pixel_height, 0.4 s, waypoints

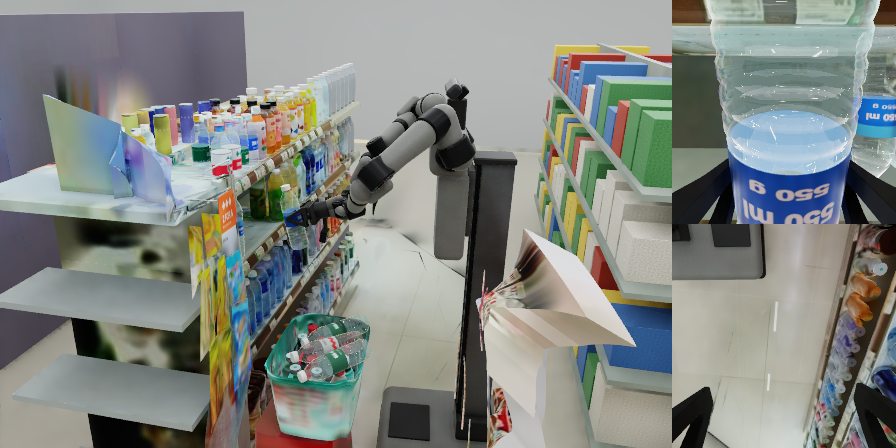R 89 697 2037, 3 100 -1, -99 3 14, 89. L -147 662 1887, -93 29 23, -24 0 -97, 60. Camera 779, 0 34 94, 100 0 0

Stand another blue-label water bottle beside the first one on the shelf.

R360212082500500500499 L262211128507499525459
